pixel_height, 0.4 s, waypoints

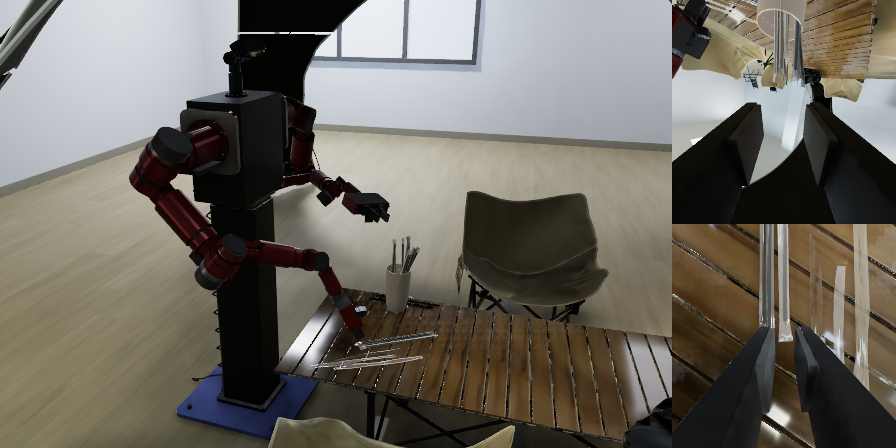R 65 921 1568, 40 91 13, 28 1 -96, 14. L 158 690 1957, 49 21 -85, 84 16 52, 31. Camera 976, 0 34 94, 100 0 0

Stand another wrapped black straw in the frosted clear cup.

R371339027500500492501 L381217286500500500499
